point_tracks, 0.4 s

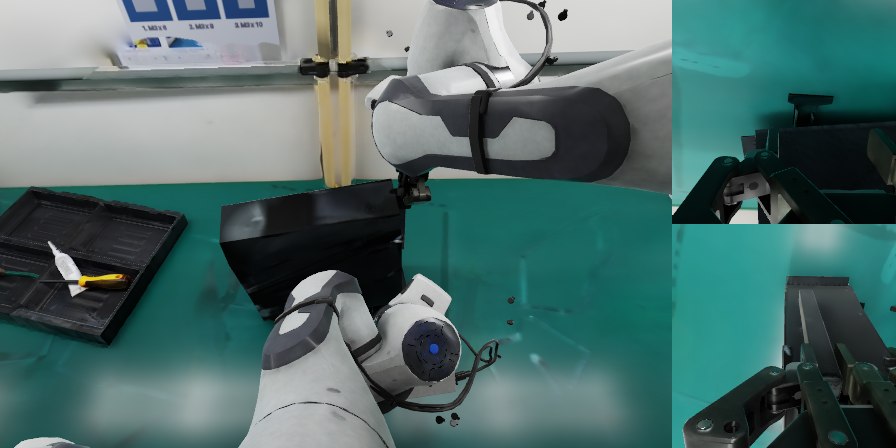R 119 -46 709, -4 55 83, 11 83 -55, 19. L 89 187 786, -4 14 99, -99 11 -6, 67. Camera 795, -3 -66 -75
0: (419.1, 148.9, 0.609)
1: (402.3, 188.7, 0.719)
2: (406.8, 206.8, 0.698)
10: (393.4, 327.5, 0.668)
11: (360.1, 323.7, 0.784)
12: (404.4, 318.0, 0.789)

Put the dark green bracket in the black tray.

0: (417.9, 147.7, 0.609)
1: (402.5, 192.0, 0.714)
2: (404.8, 201.1, 0.703)
10: (392.8, 326.9, 0.676)
11: (359.8, 323.3, 0.792)
12: (403.8, 317.6, 0.797)
